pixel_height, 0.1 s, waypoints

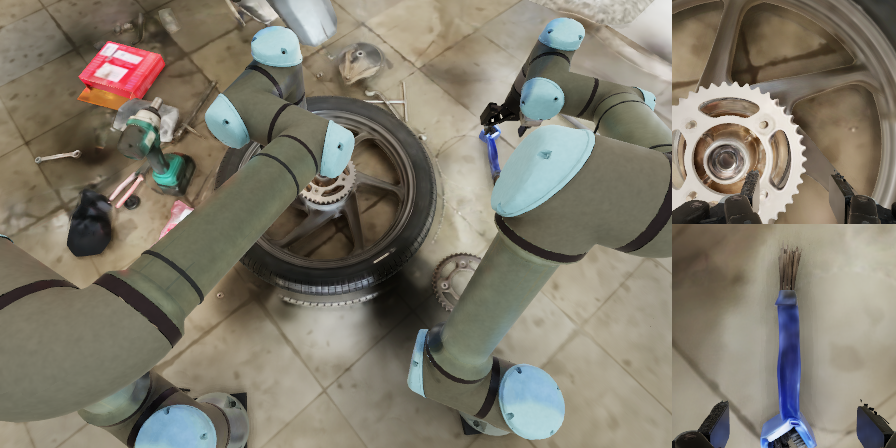R 437 831 628, 0 100 0, -100 0 4, 87. L -105 723 467, -1 100 -5, -90 -3 -43, 52. Camera 926, -2 92 40, 100 2 0

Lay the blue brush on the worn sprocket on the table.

R501139084500500500462 L297164203500500500501
